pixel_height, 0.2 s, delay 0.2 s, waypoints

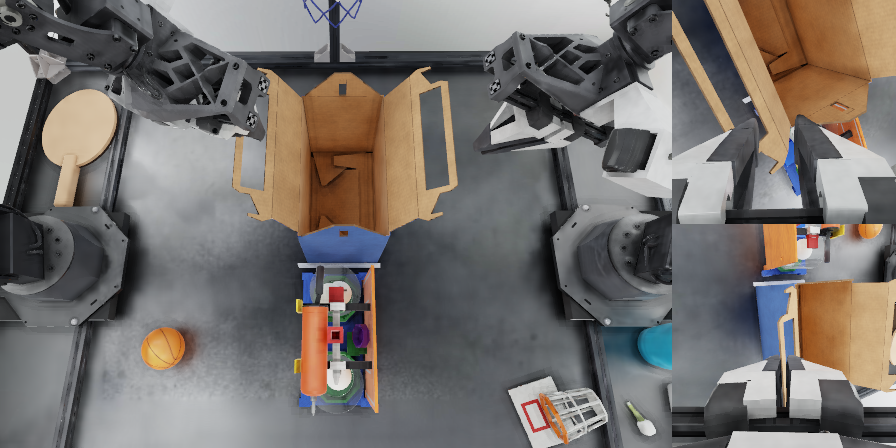R 157 378 200, -46 88 -9, -89 -46 6, 3. L -98 367 215, 40 91 8, 87 -35 -35, 20. Camera 688, -1 96 29, 100 1 0

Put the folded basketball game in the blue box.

R471145275444518507504 L263192328518538499516
